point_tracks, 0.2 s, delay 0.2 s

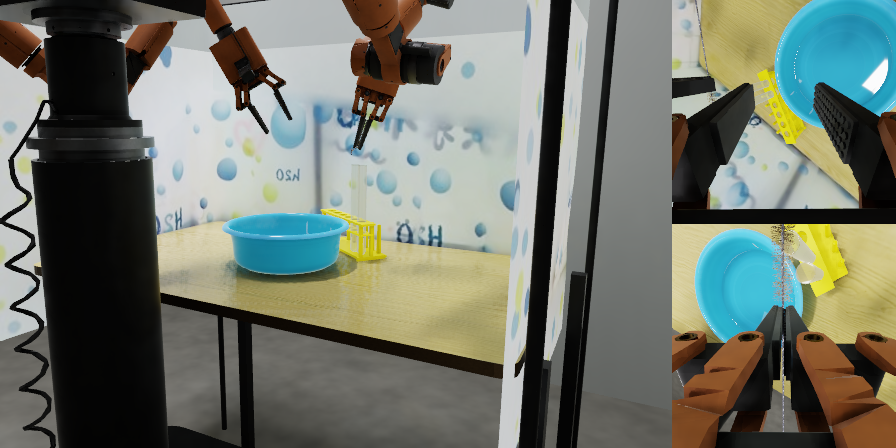R 49 -172 1161, -30 93 22, 95 32 -4, 2. L -122 -209 1138, 49 85 17, -87 49 9, 47. Camera 308, 0 -98 -19
0: (377.6, 85.8, 1.135)
1: (354.4, 140.4, 1.162)
2: (364.1, 143.6, 1.161)
10: (246.4, 69.7, 1.118)
11: (262.8, 130.4, 1.141)
12: (291.0, 114.0, 1.135)

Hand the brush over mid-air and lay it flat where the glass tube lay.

0: (331.8, 95.2, 1.188)
1: (300.2, 141.6, 1.207)
2: (308.2, 146.3, 1.209)
10: (246.5, 69.6, 1.118)
11: (262.7, 130.4, 1.141)
12: (291.1, 113.9, 1.135)
